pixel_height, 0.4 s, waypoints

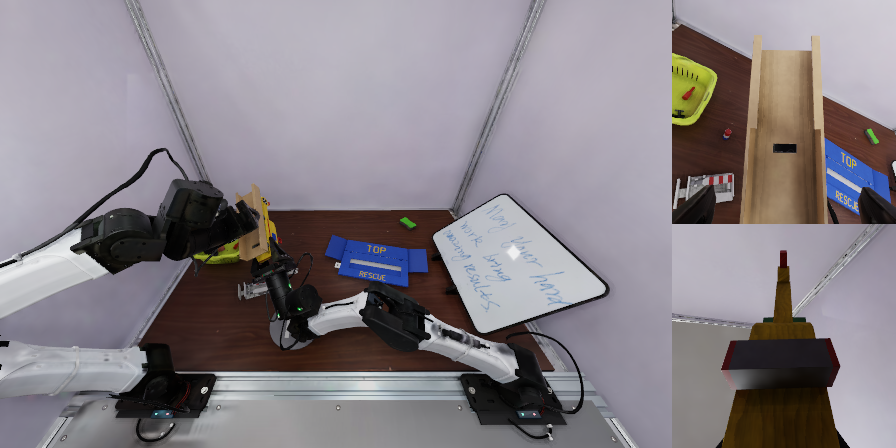R -194 428 444, -38 -57 73, -89 45 -11, 44. L -235 342 430, 13 48 87, 88 -46 12, 91. Camera 651, 0 63 78, 100 1 0

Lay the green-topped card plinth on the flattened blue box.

R265245222500500500456 L249220285502497506501
